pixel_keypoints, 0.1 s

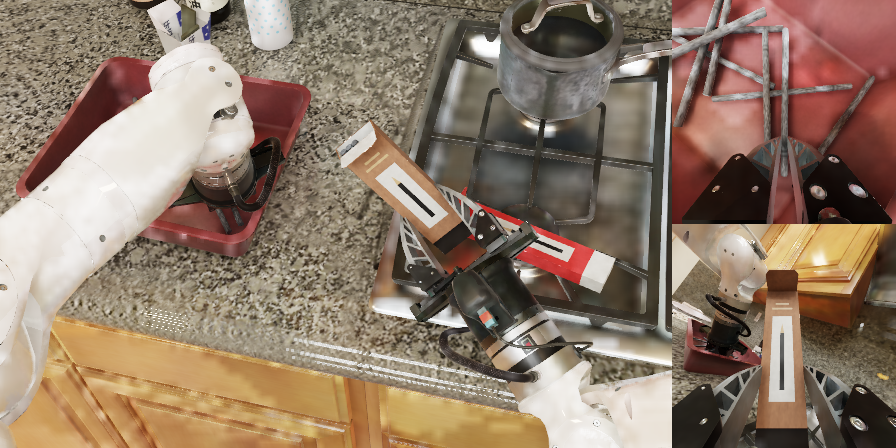R 94 -17 878, -53 -79 31, 75 -61 -27, 46. L -132 -27 1070, -1 27 96, 92 -38 12, 6. Camera 839, -7 -60 -79

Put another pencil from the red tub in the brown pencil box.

R656615500570498498609453502 L383409487402454488387462489
